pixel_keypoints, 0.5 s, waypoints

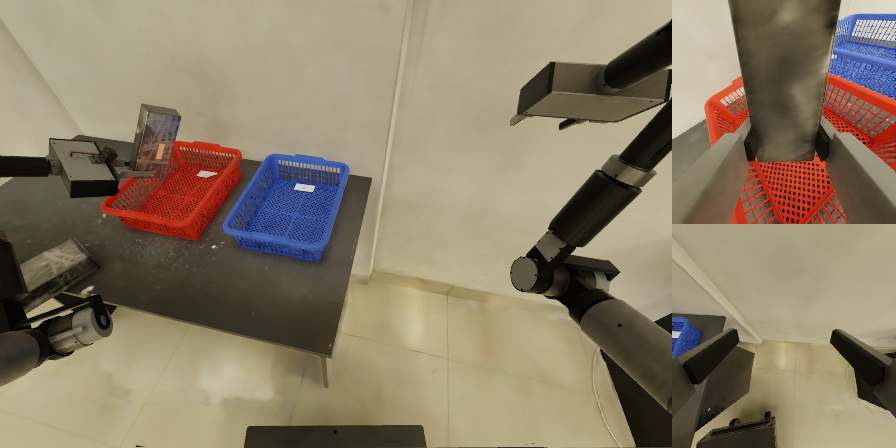R 389 -194 555, 11 0 99, 98 13 -11, 82. L -505 -145 759, 58 -14 80, 63 69 -34, 31. Base. Camera 1369, 0 -67 -75

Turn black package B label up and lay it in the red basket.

R748307500673344500733353499 L284373590325388613324377588 B500500499
